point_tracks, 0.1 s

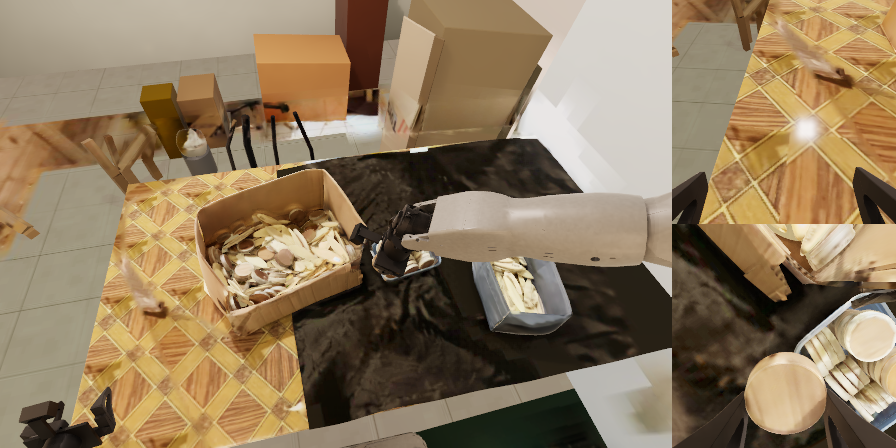R 121 95 810, -14 44 89, 37 -81 46, 46. L -521 364 686, -25 -43 87, 96 -21 17, 89. Base. Head -11 55. Camera 887, 1 -57 -82
0: (400.8, 243.9, 0.704)
1: (381.4, 274.9, 0.795)
2: (389.5, 251.8, 0.826)
10: (55.7, 461.3, 0.581)
11: (112.3, 392.5, 0.695)
12: (54.8, 408.5, 0.676)
base: (0.000, 0.000, 0.000)
head: (-0.187, 0.952)

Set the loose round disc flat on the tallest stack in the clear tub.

0: (408.5, 241.3, 0.722)
1: (392.4, 265.3, 0.822)
2: (394.8, 258.1, 0.832)
